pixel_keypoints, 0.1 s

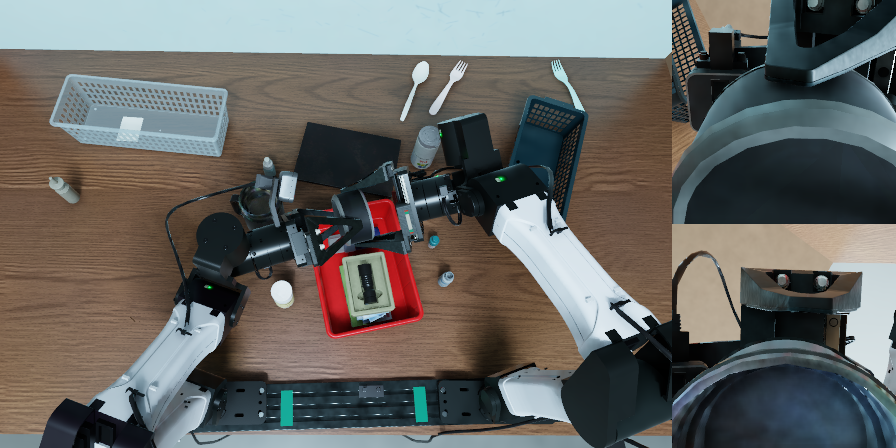R 30 -12 679, -95 22 23, 26 95 17, 79. L 15 -1 679, 95 -28 14, 18 12 -98, 92. Camera 891, 2 -36 -93

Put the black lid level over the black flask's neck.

R602460499513445501528530498 L431530495519502490503488497
